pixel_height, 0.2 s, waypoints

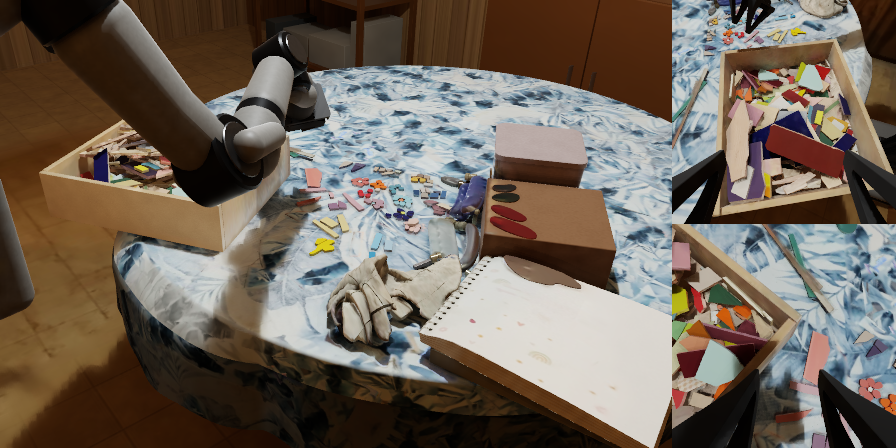R -78 472 1082, -20 75 63, 93 -6 36, 43. L -411 354 1143, 71 61 -36, -45 1 -89, 89. Camera 605, 1 53 85, 100 -1 0

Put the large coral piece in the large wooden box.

R302133117506513504502 L104051251500500500499
